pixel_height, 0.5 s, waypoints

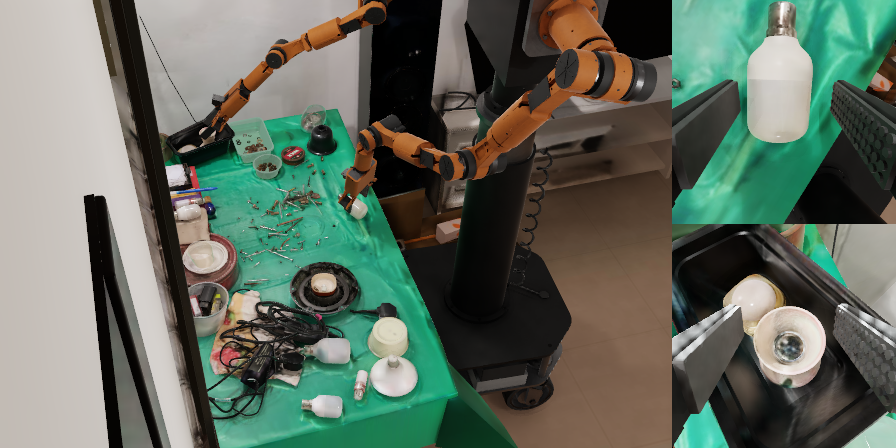R -386 1533 1953, -67 74 0, 1 1 100, 59. L 54 1569 1678, -6 94 34, 66 -22 72, 59. Base. Camera 1616, 0 70 71, 100 0 0

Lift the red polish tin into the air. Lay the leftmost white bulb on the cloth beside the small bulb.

R224125104502491493514 L353212088499491506506 B500500500
